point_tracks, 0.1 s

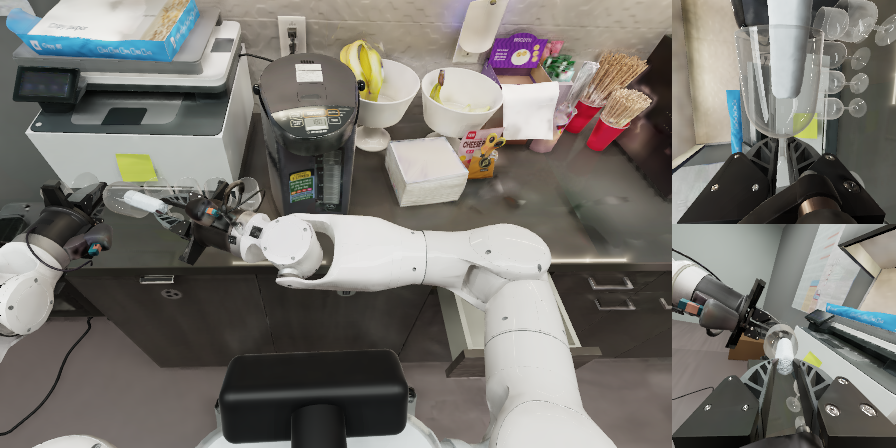R -304 -29 654, -92 -26 29, 34 -89 30, 13. L -426 -59 676, 6 -63 78, -3 78 63, 7. Camera 756, 4 -61 -79
0: (218.6, 225.3, 0.619)
1: (156.7, 215.9, 0.649)
2: (165.9, 199.3, 0.659)
10: (56.8, 234.6, 0.583)
11: (102.0, 197.5, 0.684)
12: (96.5, 184.9, 0.667)

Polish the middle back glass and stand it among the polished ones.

0: (219.2, 224.6, 0.619)
1: (157.8, 209.0, 0.647)
2: (166.1, 202.8, 0.661)
10: (57.0, 234.6, 0.583)
11: (101.3, 195.8, 0.682)
12: (97.2, 186.6, 0.669)
